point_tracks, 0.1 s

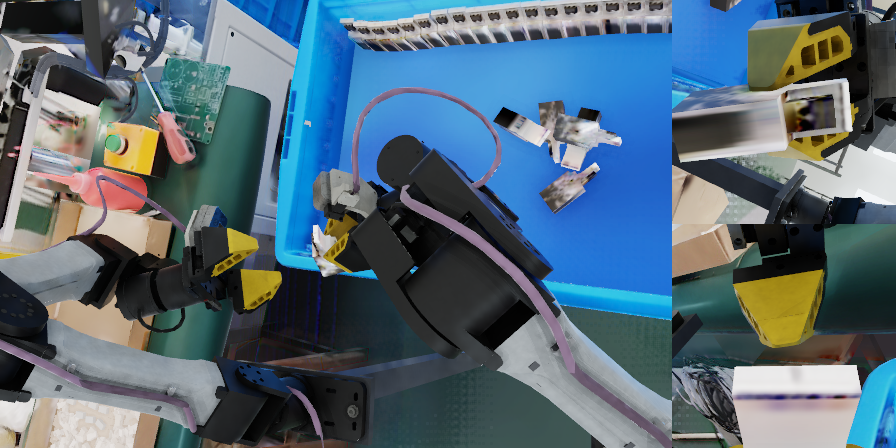R -5 30 781, -78 41 47, -6 -80 60, 23. L -97 51 786, 96 -27 -10, -22 -48 -85, 94. Camera 882, -47 -12 -87
0: (410.7, 207.7, 0.725)
1: (333.4, 261.0, 0.768)
2: (331.5, 233.6, 0.794)
10: (175.3, 287.4, 0.798)
11: (246.1, 243.4, 0.738)
12: (275.1, 281.3, 0.834)

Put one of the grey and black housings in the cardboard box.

0: (402.1, 209.1, 0.717)
1: (323.8, 260.4, 0.760)
2: (321.0, 240.4, 0.777)
10: (179.1, 288.4, 0.798)
11: (246.4, 242.1, 0.734)
12: (279.6, 282.6, 0.827)
